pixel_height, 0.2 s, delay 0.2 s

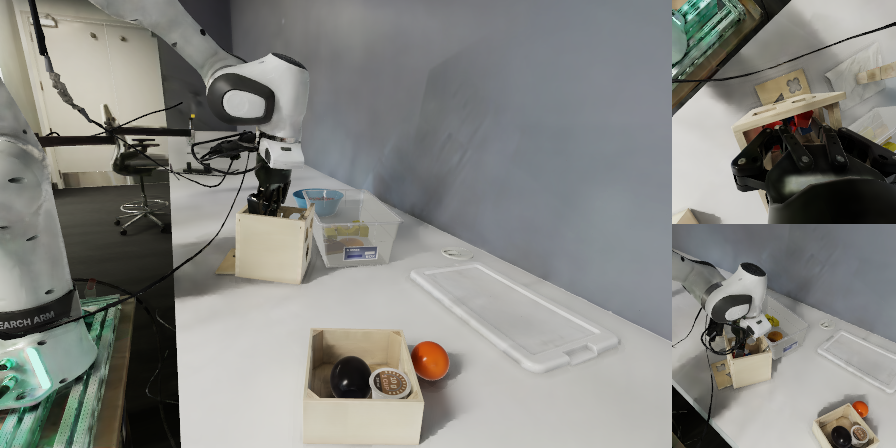R -149 261 764, -18 96 21, 36 -13 92, 46. Camera 366, 1 32 95, 100 -3 0

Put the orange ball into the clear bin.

R267199165501499500502
